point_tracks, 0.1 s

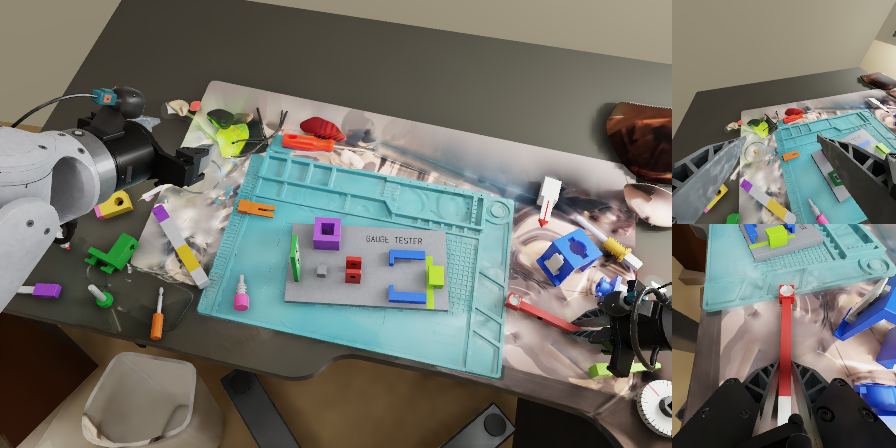R 360 159 801, -48 19 85, 44 -79 43, 12. L -190 -104 653, 34 -34 88, 90 40 -19, 83. Camera 790, 0 -48 -88
0: (653.0, 327.0, 0.699)
1: (571.4, 338.5, 0.794)
2: (576.7, 320.1, 0.808)
10: (113.2, 163.1, 0.548)
11: (217.5, 155.0, 0.643)
12: (147.5, 124.3, 0.663)

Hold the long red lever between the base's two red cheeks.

0: (653.7, 326.8, 0.697)
1: (572.7, 334.7, 0.795)
2: (576.0, 323.1, 0.803)
